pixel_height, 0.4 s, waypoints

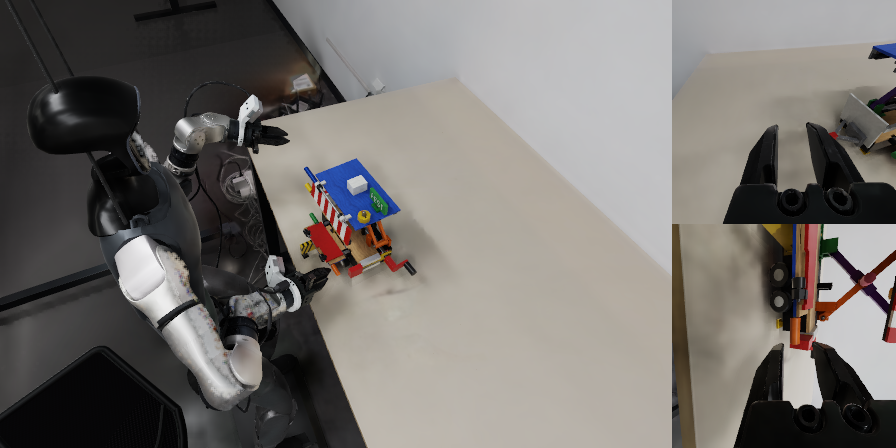R -19 736 466, 68 34 65, 30 -94 18, 22. L -123 627 795, 93 32 19, 20 0 -98, 22. Camera 792, 0 77 64, 100 0 0

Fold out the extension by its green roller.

R341276086524530529501 L294133174547506504499
